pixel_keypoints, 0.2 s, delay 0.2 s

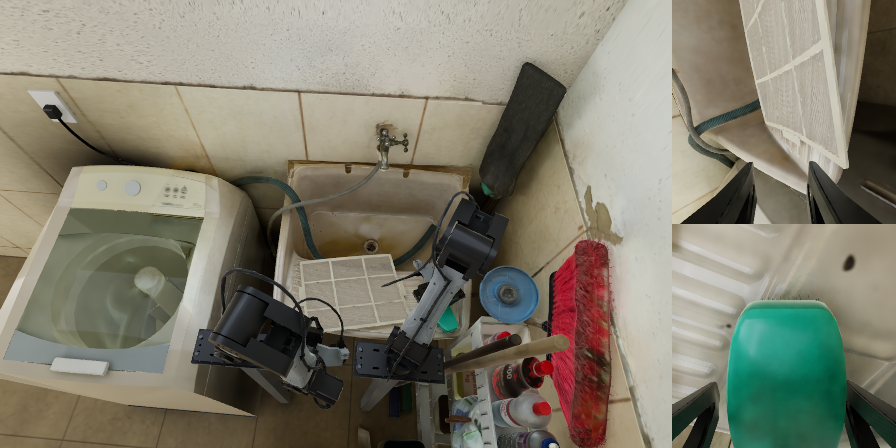R 282 235 1095, 4 70 71, 94 -27 22, 79. L -58 263 996, 16 -36 92, -15 91 38, 34. Camera 1126, 1 -50 -87

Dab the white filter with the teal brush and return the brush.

R605586500585631502613615499 L466699500476663499479641501
